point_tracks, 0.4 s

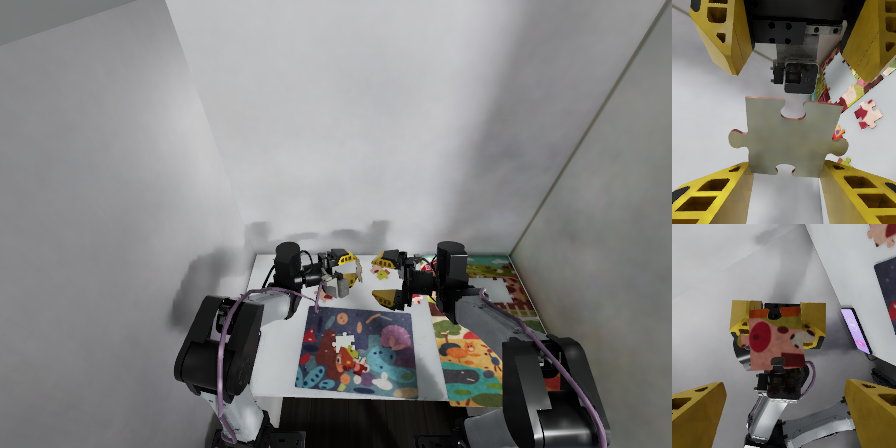R 100 134 726, -95 -5 30, 5 95 32, 81. L 46 113 775, 96 -15 24, 9 96 25, 44. Camera 821, -3 -71 -71
0: (427.3, 283.2, 0.690)
1: (376.3, 259.5, 0.710)
2: (376.8, 295.6, 0.742)
10: (308.8, 275.7, 0.746)
11: (354.2, 278.0, 0.783)
12: (352.4, 255.5, 0.767)

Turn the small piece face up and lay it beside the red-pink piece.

0: (427.9, 281.1, 0.686)
1: (377.1, 256.7, 0.706)
2: (377.1, 292.2, 0.742)
10: (308.1, 275.2, 0.744)
11: (353.6, 275.7, 0.780)
12: (352.0, 256.9, 0.766)
